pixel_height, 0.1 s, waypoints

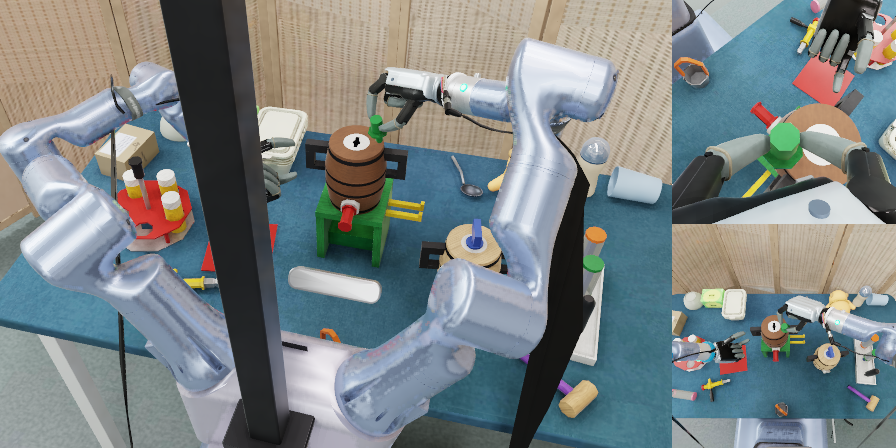R 69 694 901, -56 80 -21, -50 -13 85, 19, tips 3 77 130, 5 121 137, -7 87 84, -25 86 81, -44 91 80. L -84 814 944, 91 0 41, 0 100 0, 68, tips -1 51 138, 0 138 146, 11 83 87, 29 84 82, 48 90 80. Camera 1050, 0 72 69, 100 0 0

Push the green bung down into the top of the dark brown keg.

R369118350489503506490t500500500 L291161236500501500507t500501500i500499500
